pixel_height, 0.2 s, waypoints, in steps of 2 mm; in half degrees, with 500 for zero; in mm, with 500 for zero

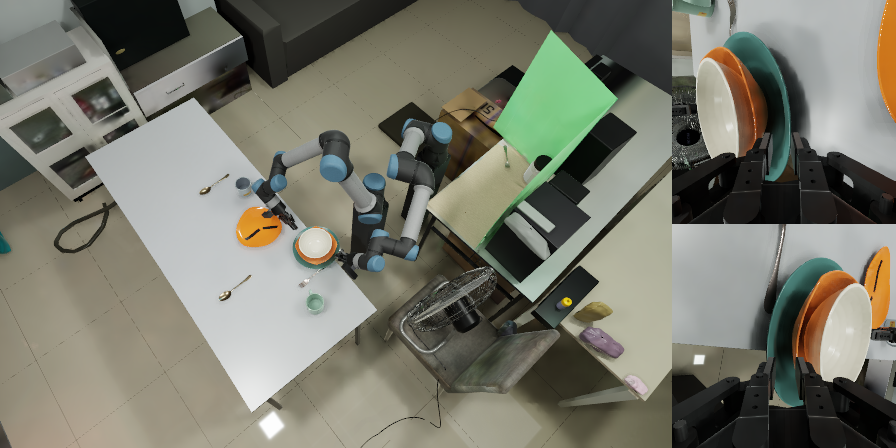R 7 1995 835, -58 71 40, -58 -71 40, 19. L -232 2011 1020, 59 64 -49, -49 77 41, 19. Camera 2086, 0 89 46, 100 1 0

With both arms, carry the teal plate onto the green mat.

R339259038503500504501 L295228031499500500501
